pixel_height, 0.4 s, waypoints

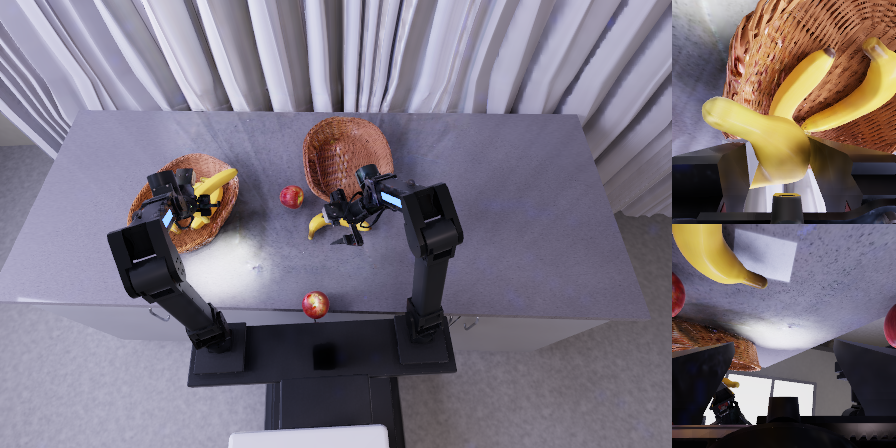R -37 939 487, -73 67 -14, 29 11 -95, 83. L -419 923 561, -1 83 56, -100 1 -3, 39. Camera 1052, -2 88 47, 100 2 0

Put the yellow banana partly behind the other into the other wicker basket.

R327241102495482501500 L184213096503477501461
